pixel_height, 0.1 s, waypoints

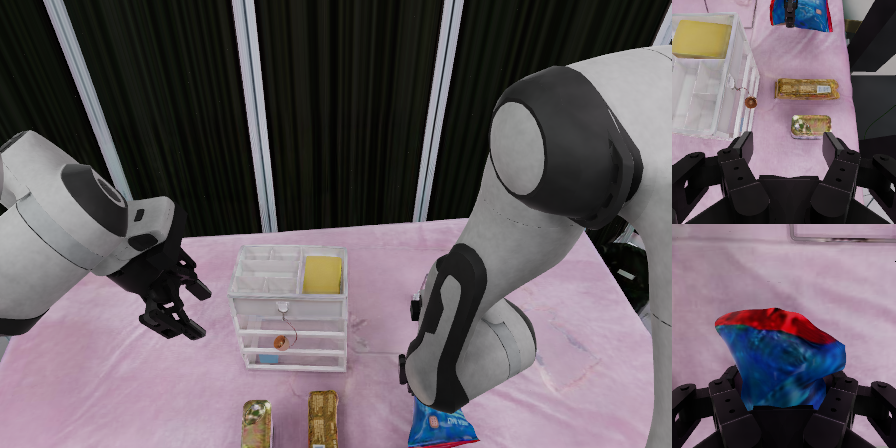R 167 852 472, 0 100 0, 100 0 1, 65. L -208 601 456, 45 89 3, 7 0 -100, 62. Camera 940, -1 68 73, 100 1 0

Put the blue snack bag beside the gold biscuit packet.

R416405060500499500501 L199312338500500499501
